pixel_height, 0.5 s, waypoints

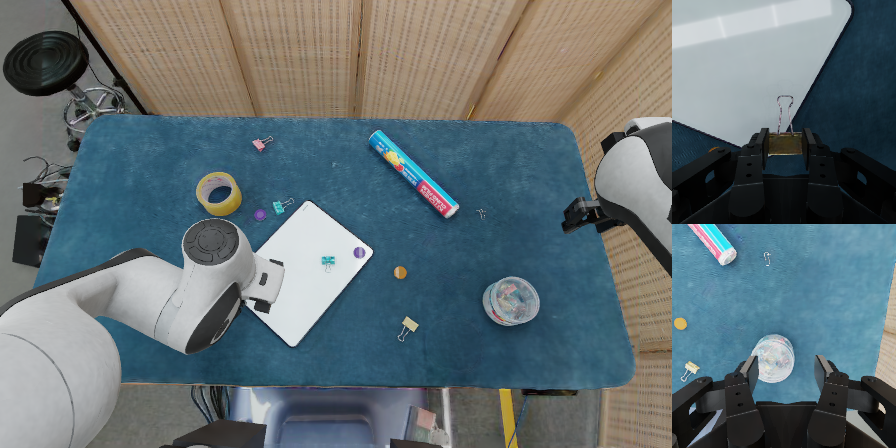R 432 570 225, 0 100 0, 100 0 2, 50. L -191 768 146, -10 99 -2, -23 -4 -97, 29. Camera 861, 1 93 37, 100 -1 0

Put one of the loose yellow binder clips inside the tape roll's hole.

R587225291500500500501 L217209102506478517471
